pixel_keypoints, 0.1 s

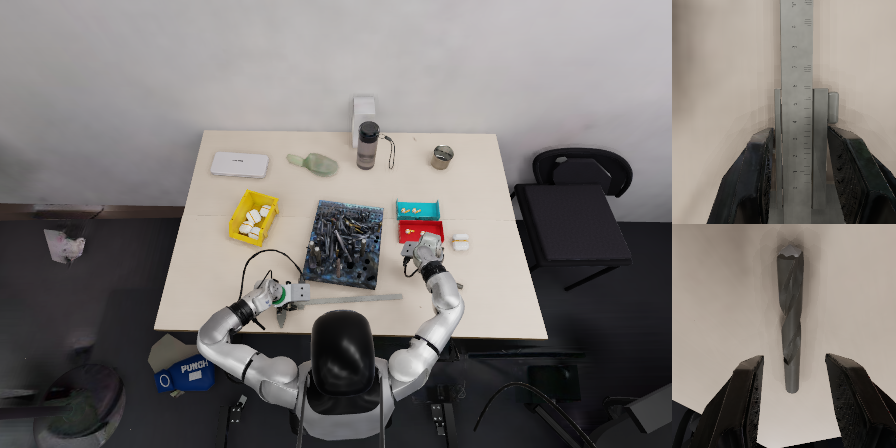R 302 140 1064, 25 51 82, 44 -82 37, 34. L -127 247 1068, 37 40 84, 5 89 -45, 29. Camera 1076, -1 -45 -89

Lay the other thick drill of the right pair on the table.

R598543453583575469592549470 L440604500460622506460613494
